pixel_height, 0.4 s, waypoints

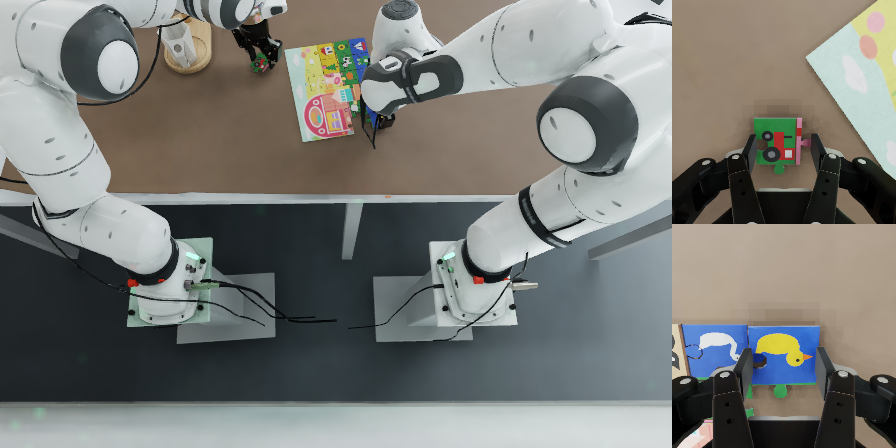R 128 892 620, 1 100 0, 19 0 -98, 51. L -197 887 802, 1 100 2, 90 0 -45, 57. Camera 913, 1 94 33, 100 -1 0

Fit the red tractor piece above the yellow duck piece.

R378118017500500500490 L262060031498500501492
